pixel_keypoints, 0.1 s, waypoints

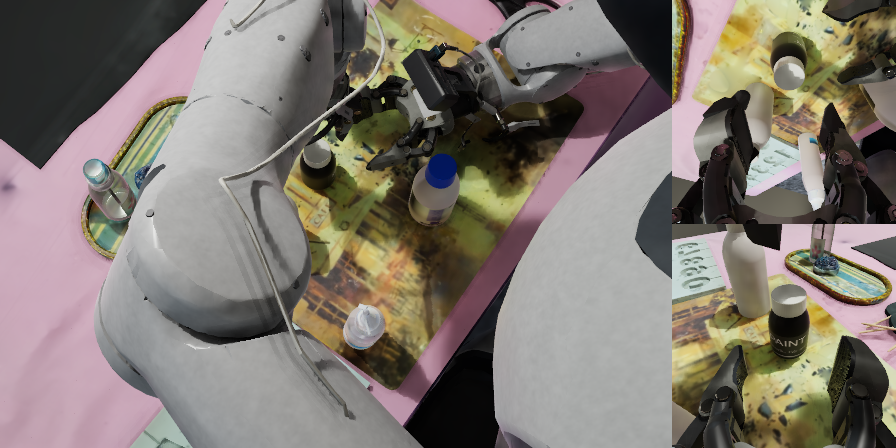R 27 -102 1013, -90 43 -2, -42 -86 29, 70. L -25 -104 930, 0 31 95, 100 -5 2, 52. Camera 988, 0 -32 -95

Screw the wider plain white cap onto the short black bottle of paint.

R623304495549415495517318497 L476275485514350487444357487
